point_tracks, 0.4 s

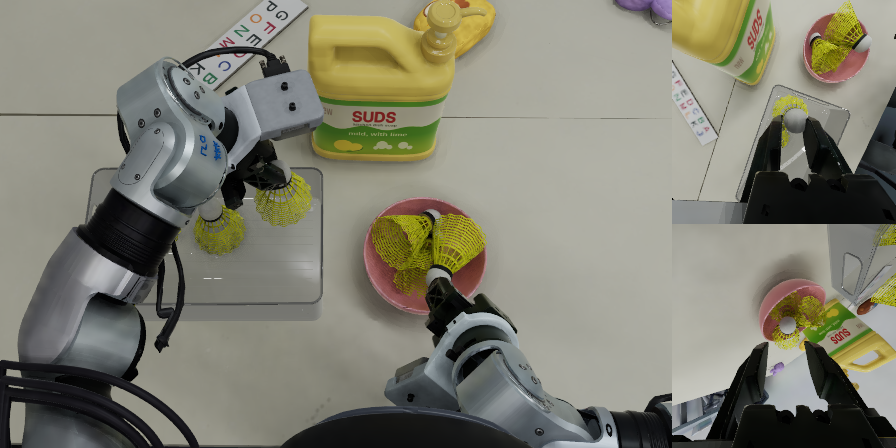R 114 72 655, -4 -31 95, -72 -65 -24, 39. L -59 -50 656, 41 22 89, 32 87 -37, 20. Camera 742, 0 -38 -92
0: (486.2, 360.9, 0.541)
1: (475.1, 317.4, 0.662)
2: (433.5, 279.1, 0.648)
10: (201.9, 129.0, 0.550)
11: (280.6, 189.8, 0.649)
12: (268.8, 154.5, 0.663)

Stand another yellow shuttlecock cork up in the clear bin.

0: (472.1, 333.2, 0.572)
1: (463.8, 297.4, 0.693)
2: (422.9, 263.0, 0.680)
10: (210.4, 156.5, 0.598)
11: (281.4, 206.3, 0.698)
12: (271.9, 177.9, 0.710)
